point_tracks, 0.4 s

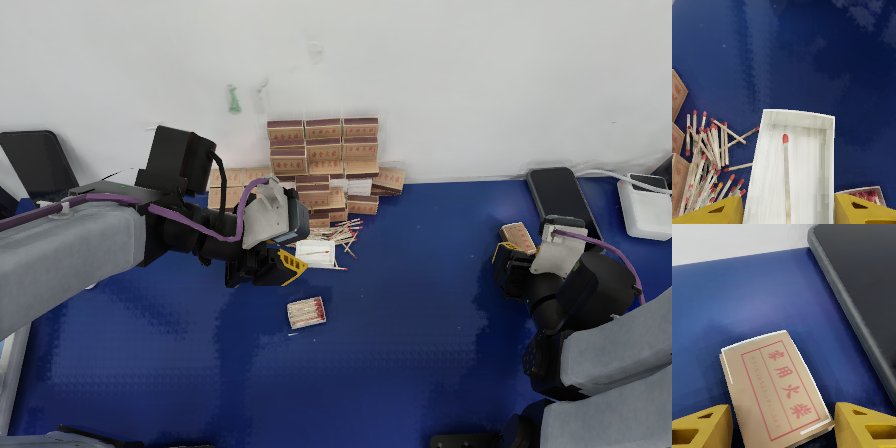R 290 41 647, 10 -53 84, 99 13 -3, 41. L -50 37 554, 80 22 56, 10 87 -48, 33. Camera 604, 2 -46 -89
0: (550.5, 304.4, 0.546)
1: (504.6, 248.1, 0.648)
2: (544.2, 253.2, 0.646)
10: (209.9, 233.3, 0.487)
11: (299.1, 270.2, 0.542)
12: (296.7, 234.1, 0.567)

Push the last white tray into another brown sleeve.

0: (551.8, 299.8, 0.549)
1: (501.9, 244.5, 0.652)
2: (548.7, 250.5, 0.650)
10: (209.9, 233.3, 0.487)
11: (298.9, 267.9, 0.543)
12: (296.8, 236.2, 0.565)
